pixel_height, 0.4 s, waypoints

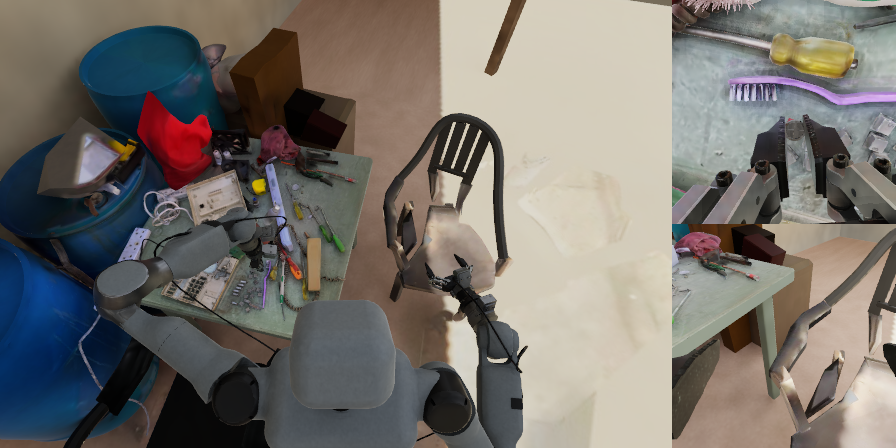R 317 1026 513, -28 27 92, 95 -2 30, 100. L -290 1176 553, 0 100 -1, 13 -1 -99, 11. Camera 1207, -1 85 53, 100 1 0

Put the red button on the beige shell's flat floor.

L220279051501521500489
